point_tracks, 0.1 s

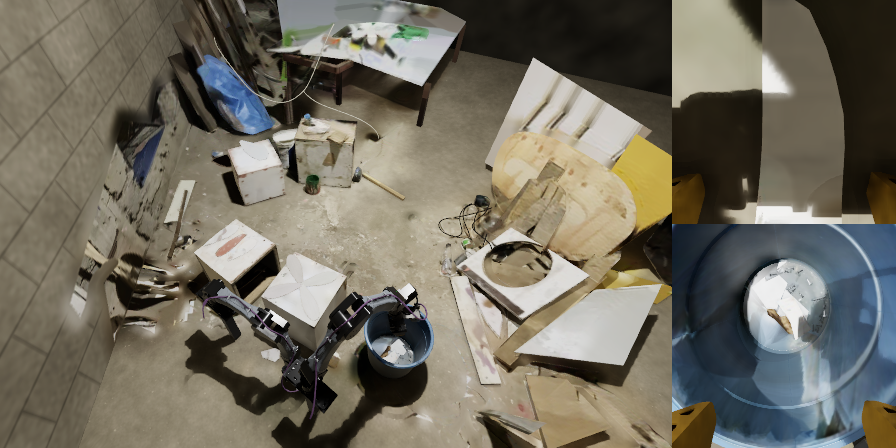R 264 420 1446, 23 62 75, 7 76 -65, 70. L -190 740 1682, 2 66 75, -91 33 -26, 78. Camera 1770, 0 -65 -76
0: (395.3, 310.4, 1.357)
1: (396.1, 312.8, 1.476)
2: (400.0, 332.9, 1.417)
10: (294.9, 365.1, 1.591)
11: (288.2, 377.8, 1.669)
12: (306.8, 369.1, 1.694)

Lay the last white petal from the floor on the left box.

10: (293.9, 364.6, 1.593)
11: (287.3, 377.0, 1.671)
12: (304.9, 368.7, 1.697)
